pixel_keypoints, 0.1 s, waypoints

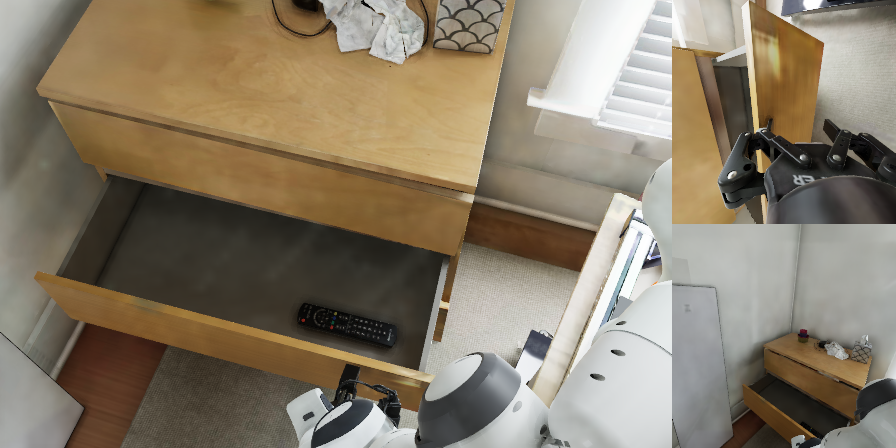R 27 315 1317, 20 -21 96, -20 95 25, 88. Camera 963, 0 -51 -86

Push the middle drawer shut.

R513725537529649536516728534
